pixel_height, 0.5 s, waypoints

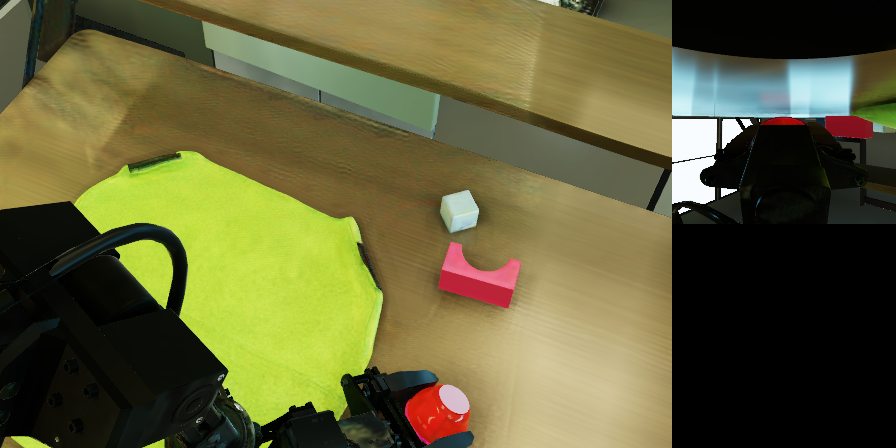R 71 618 274, 82 39 42, -45 1 89, 45. Camera 640, 0 81 58, 100 0 0

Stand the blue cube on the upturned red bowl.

R436417020501499500511
